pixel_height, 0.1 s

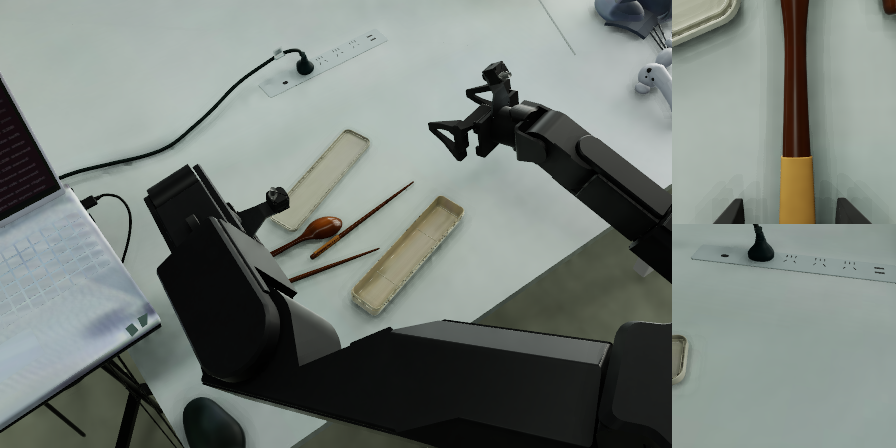R 198 720 719, -69 33 65, 68 -2 73, 99. L -122 799 480, 30 93 20, 54 0 -84, 36. Camera 814, 0 83 56, 100 -1 0

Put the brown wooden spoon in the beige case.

L253260015500500500498
